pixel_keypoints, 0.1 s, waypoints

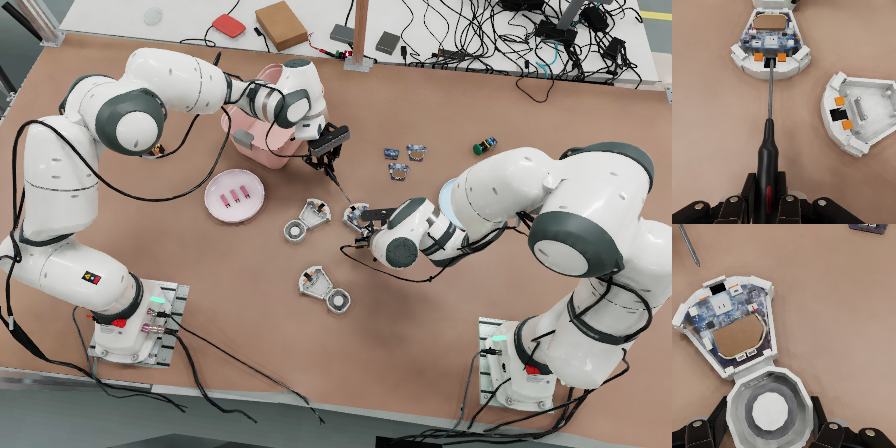R 117 45 1192, -6 -5 100, 99 -8 6, 66. L -24 -169 1230, 21 65 73, -82 52 -23, 21. Camera 1122, 2 -41 -91

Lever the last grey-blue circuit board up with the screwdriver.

R546528500521525499555520500 L460388457468437464474432460
